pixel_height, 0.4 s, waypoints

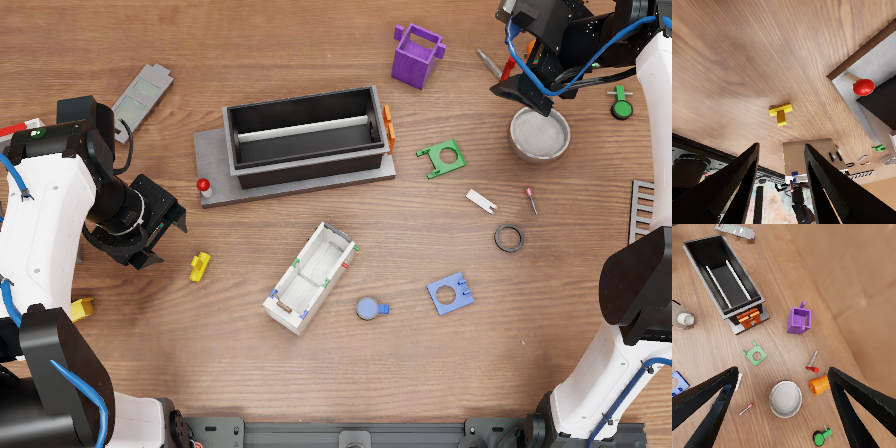R 232 665 441, -49 79 36, 38 -17 91, 93. L -217 784 231, 27 96 -7, 58 -11 81, 46. Camera 895, 1 95 31, 100 -1 0

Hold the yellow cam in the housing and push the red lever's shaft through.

R537048188495530512501 L168242104485474491499
